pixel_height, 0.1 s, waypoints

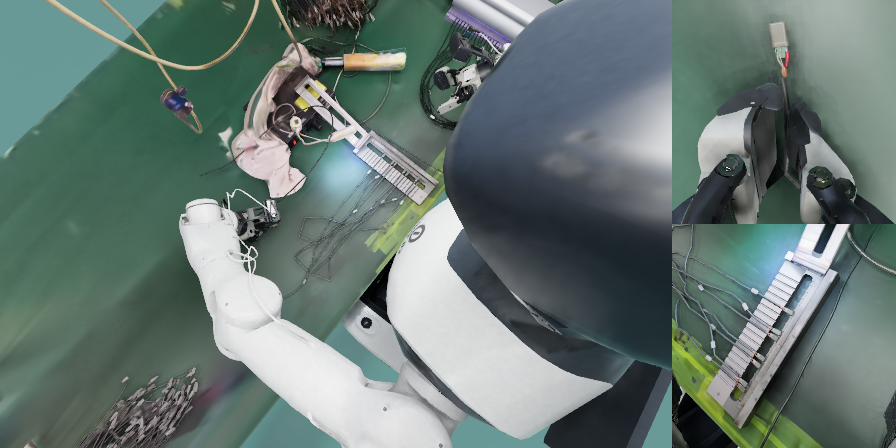R 258 716 466, -83 55 -13, 10 38 92, 120. L -244 928 145, 31 95 9, 27 0 -96, 2. Camera 940, -1 99 17, 100 1 0

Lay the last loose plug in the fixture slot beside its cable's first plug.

R434097224501500500500 L258227046500500500498
